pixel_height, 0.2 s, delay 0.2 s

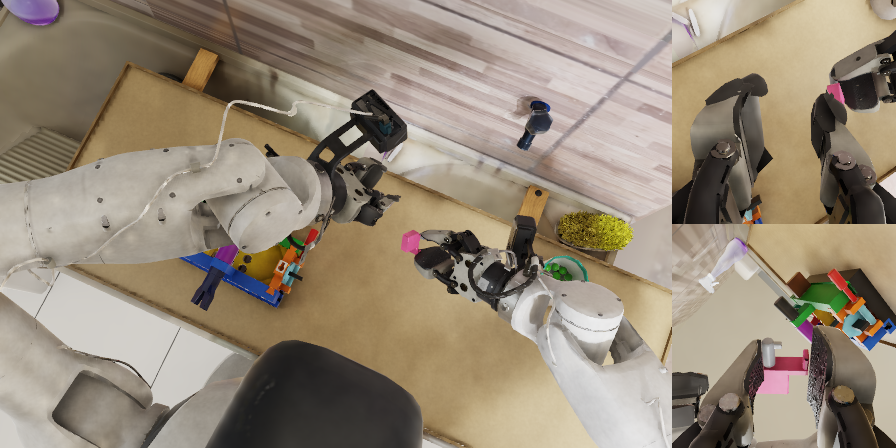R 133 881 158, -66 52 54, -6 68 -73, 27. L 61 783 211, 62 75 22, 58 -25 -77, 25. Camera 1060, 0 98 21, 100 0 0

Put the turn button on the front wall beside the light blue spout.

R419224194503517520473 L382192277500500500502
